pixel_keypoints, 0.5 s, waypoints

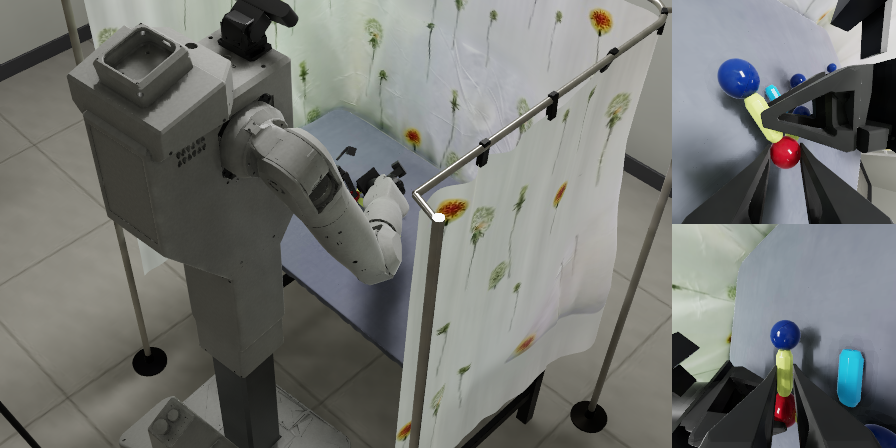R 86 -108 2806, -28 -9 96, 57 78 24, 18. L 48 -86 2793, 74 66 14, 11 8 -99, 33. Base. Head 0 57. Camera 1989, 0 -70 -72

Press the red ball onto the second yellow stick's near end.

R542448500527441500531451499 L486413500519455498515453502 B500500500 E500500
